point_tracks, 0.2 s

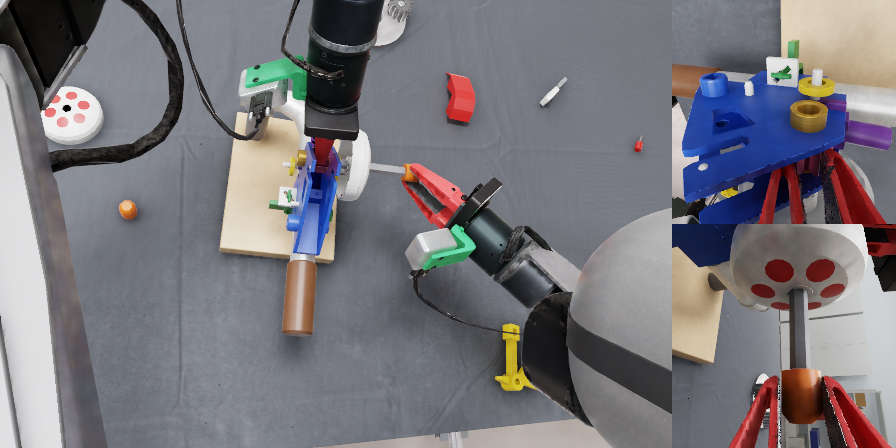R 99 -56 607, -70 -67 26, 24 -56 -80, 20. L -15 -84 569, -15 58 80, -3 -81 59, 12. Camera 700, 24 -32 -92
0: (496.6, 245.8, 0.576)
1: (412.7, 187.8, 0.623)
2: (425.0, 166.9, 0.592)
10: (339.5, 58.8, 0.473)
11: (322.6, 138.7, 0.578)
12: (323.0, 159.6, 0.559)

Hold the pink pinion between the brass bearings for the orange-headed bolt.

0: (493.1, 246.0, 0.576)
1: (412.2, 183.2, 0.615)
2: (418.3, 172.7, 0.599)
10: (339.5, 58.9, 0.473)
11: (322.6, 142.6, 0.575)
12: (322.8, 155.5, 0.563)
